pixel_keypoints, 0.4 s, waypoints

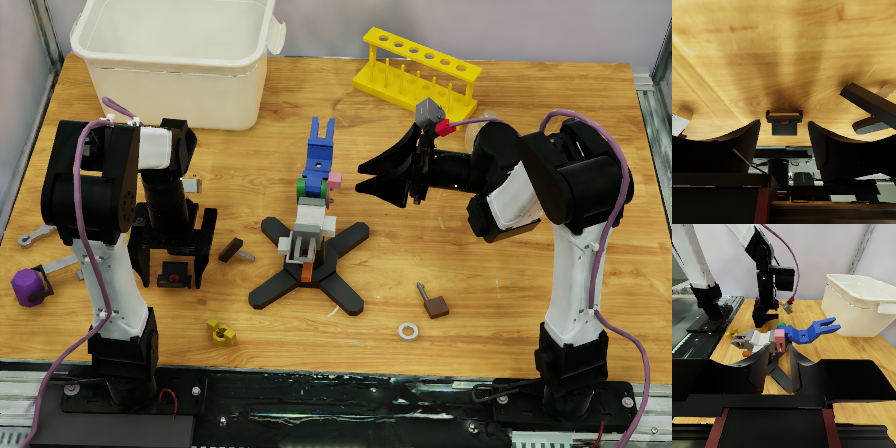R 45 -73 1397, -99 -14 -2, 9 -79 61, 29. L -256 80 1468, -1 66 75, 100 4 -2, 76. Camera 1199, 0 -64 -77

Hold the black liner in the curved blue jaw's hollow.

R609444500 L329507505371581506308578506
